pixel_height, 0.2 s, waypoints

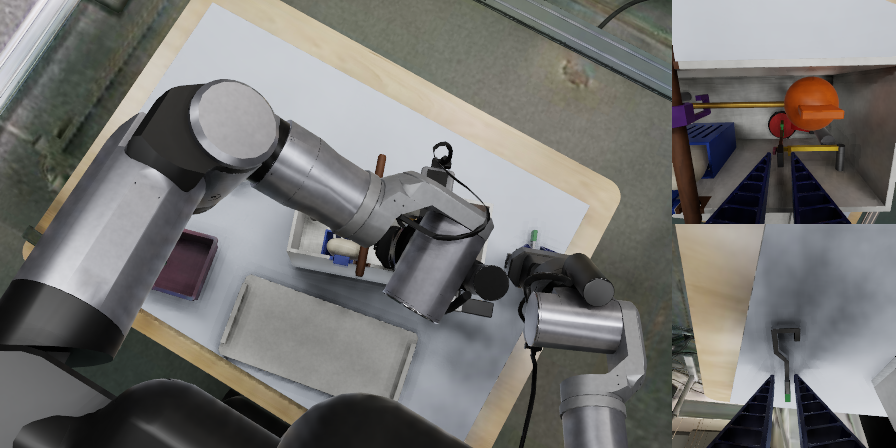R 311 1112 181, 6 92 39, -99 0 17, 22. L 115 998 157, 4 98 20, 98 0 -20, 22. Camera 1125, 0 98 20, 100 0 0

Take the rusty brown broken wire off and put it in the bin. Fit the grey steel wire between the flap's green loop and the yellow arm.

R533250013500500500484 L418255127500500500482
